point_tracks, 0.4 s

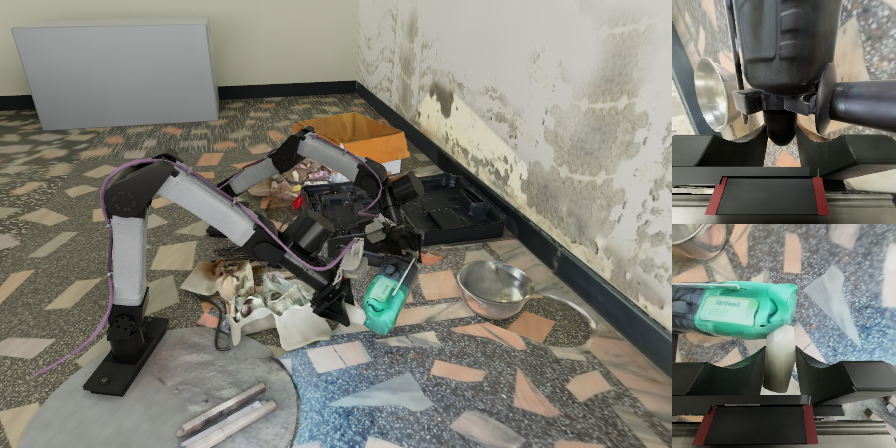R 28 188 971, 78 59 20, -25 59 -77, 44. L 197 99 1202, 23 93 -28, -78 35 52, 42. Camera 729, 0 -88 -48
0: (304.3, 280.3, 0.948)
1: (352.5, 301.6, 0.996)
2: (345.6, 323.6, 0.947)
10: (398.6, 219.2, 1.235)
11: (400.8, 265.1, 1.218)
12: (421.1, 257.9, 1.186)

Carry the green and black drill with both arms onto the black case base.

0: (305.6, 258.3, 0.951)
1: (352.5, 284.6, 0.985)
2: (350.9, 291.3, 0.970)
10: (392.7, 189.7, 1.234)
11: (405.5, 231.4, 1.201)
12: (411.7, 228.1, 1.191)
